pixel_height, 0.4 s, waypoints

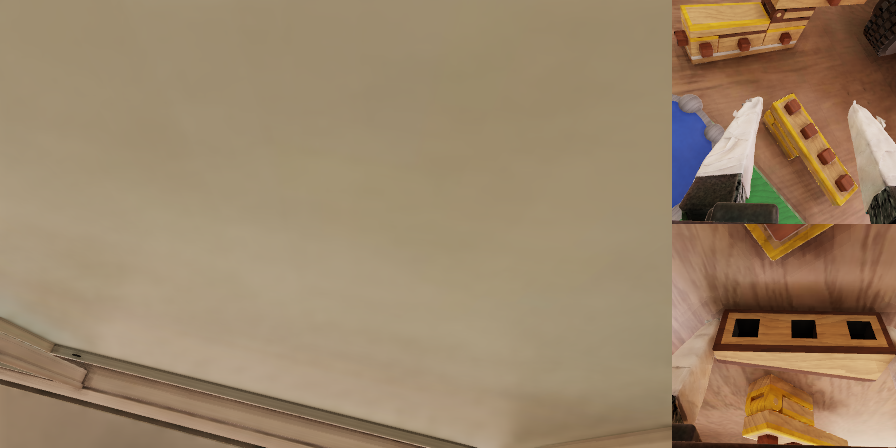R -319 929 418, 4 99 16, -96 0 28, 95. L 94 808 394, -61 38 69, 61 -34 72, 48. Camera 952, 0 89 46, 100 0 0

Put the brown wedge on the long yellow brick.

R188240086509519491459 L387237144500500500501
